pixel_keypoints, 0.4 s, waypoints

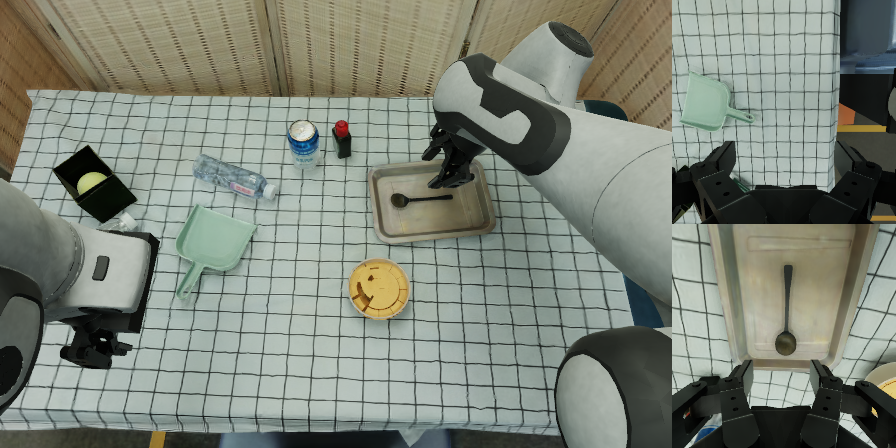R 182 -104 836, -34 39 85, 12 92 -37, 51. L -252 105 548, 2 38 93, -6 92 -38, 85. Camera 858, -1 -39 -92

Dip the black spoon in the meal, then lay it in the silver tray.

R637363486594391490602444485 L243590500
